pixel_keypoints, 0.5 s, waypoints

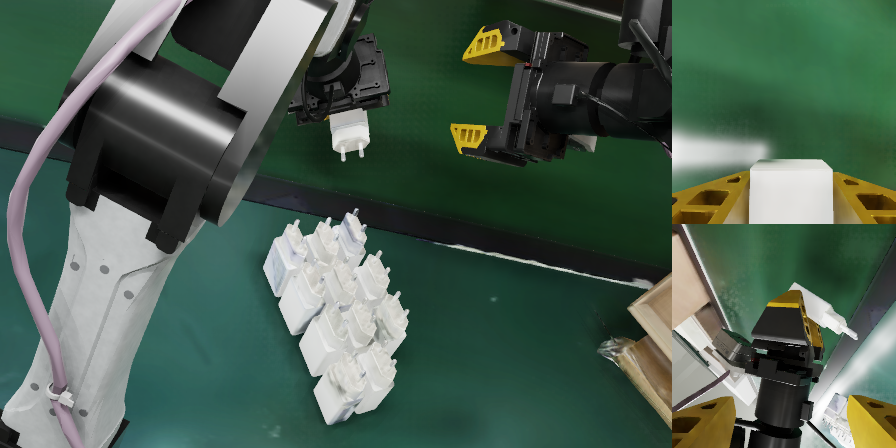R 119 -114 760, -67 -15 72, -18 98 3, 55. L 10 -123 880, 18 21 96, 97 -20 -14, 34. Camera 704, 27 -55 -79

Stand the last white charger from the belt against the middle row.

R760313488646229485626364488 L488236461527286469511305463
